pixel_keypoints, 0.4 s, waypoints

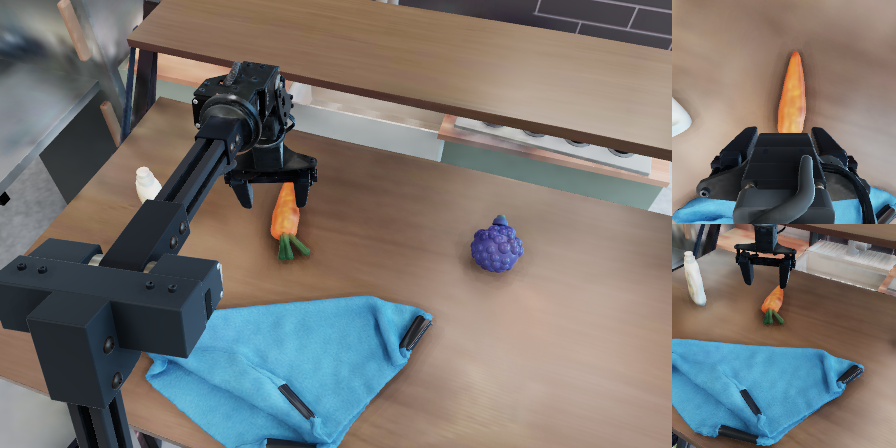R -71 -34 641, 0 60 80, 100 -3 2, 53. Camera 556, 0 -62 -79

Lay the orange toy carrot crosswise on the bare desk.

R439348548416462541479465537
